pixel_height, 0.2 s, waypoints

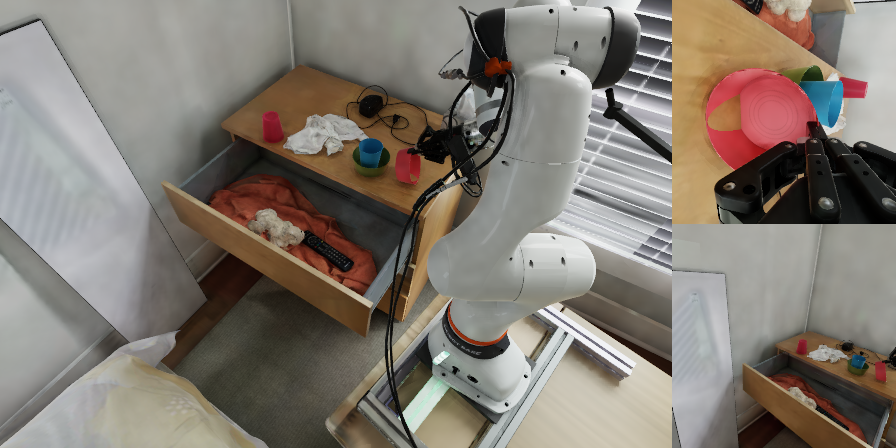R 227 782 893, -79 55 26, -52 -84 17, 2. Camera 888, 0 78 62, 100 0 0

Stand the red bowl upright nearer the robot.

R413146130500500499498
